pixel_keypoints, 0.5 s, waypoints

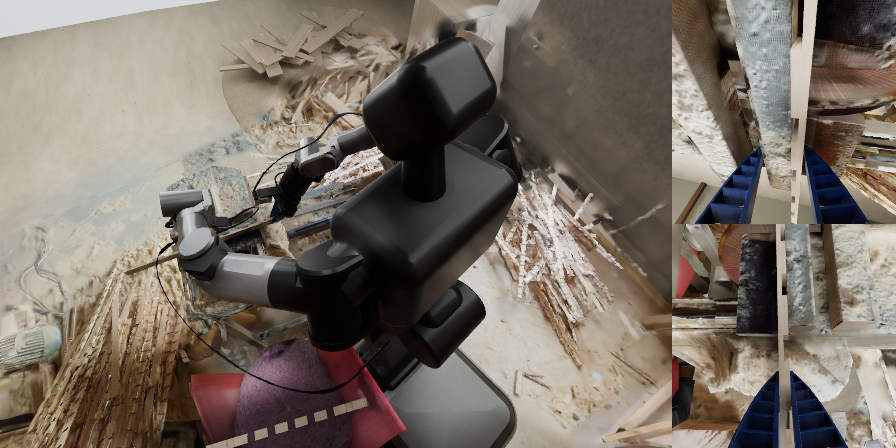R -215 -15 1141, -51 62 60, -40 -78 48, 9. L -471 65 1086, -31 45 84, 40 86 -31, 39. Camera 1017, 0 -52 -85

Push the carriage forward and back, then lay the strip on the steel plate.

R456468489441505491440500487 L357517487361550490358530487
